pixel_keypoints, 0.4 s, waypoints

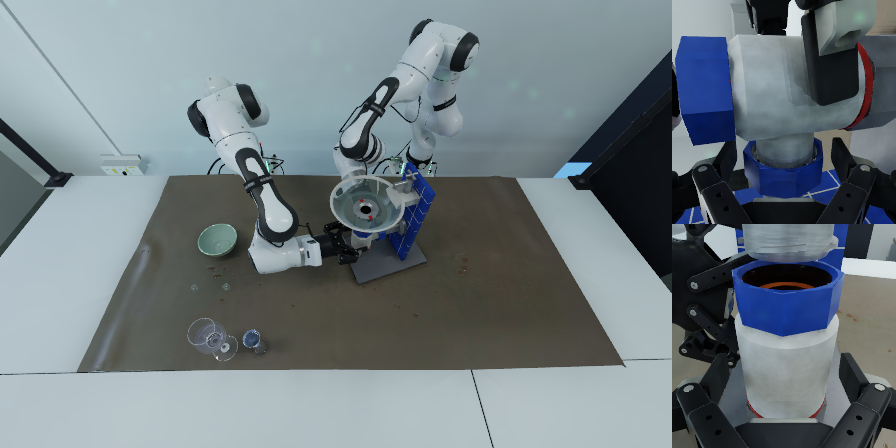R 81 44 875, 91 -18 38, 38 75 -54, 87. L 136 31 875, 34 90 -28, -12 34 93, 83. Camera 878, 2 -59 -81

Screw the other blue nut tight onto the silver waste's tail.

R468540473497507478511550470 L523448515533502510540486522
